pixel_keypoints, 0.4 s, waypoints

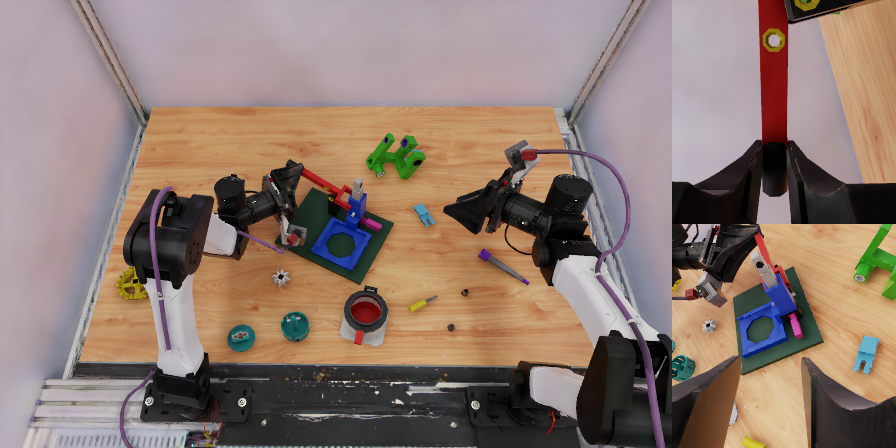R 226 -39 883, -77 -43 48, 63 -37 68, 47. L -81 -113 1048, 84 -40 36, -20 39 90, 18. Camera 954, -2 -52 -86

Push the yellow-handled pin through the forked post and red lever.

R682511500611479498629459502 L415456502463429497464422510
